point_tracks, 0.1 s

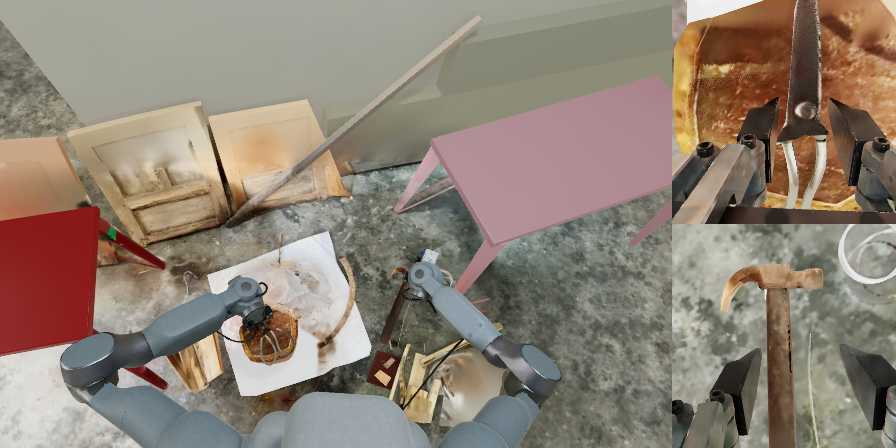R 280 206 1451, 9 19 98, 92 36 -16, 51. L -232 327 1311, 1 48 87, 82 -51 27, 30. Camera 1544, 2 -44 -90
0: (418.9, 280.4, 1.333)
1: (405.9, 278.4, 1.456)
2: (425.1, 286.1, 1.445)
10: (256.6, 315.5, 1.206)
11: (270.2, 321.9, 1.318)
12: (256.6, 330.8, 1.304)

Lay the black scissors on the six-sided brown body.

0: (418.9, 280.5, 1.333)
1: (405.8, 278.4, 1.456)
2: (425.1, 286.1, 1.445)
10: (257.0, 315.0, 1.207)
11: (275.9, 318.3, 1.323)
12: (251.6, 334.2, 1.299)
